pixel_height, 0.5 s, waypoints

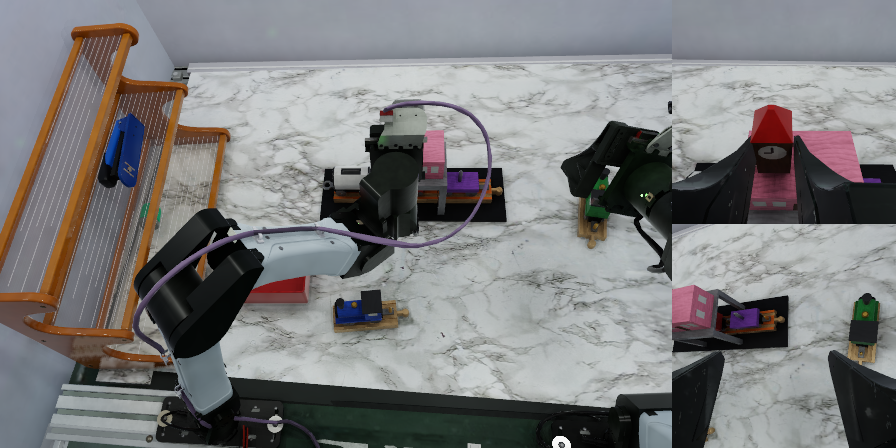R 283 632 425, -12 40 91, 93 36 -4, 85. L 19 675 550, 6 2 100, 100 1 -6, 28. Camera 865, -10 86 50, 99 12 0

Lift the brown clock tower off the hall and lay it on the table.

R597171234 L378099218477505532472
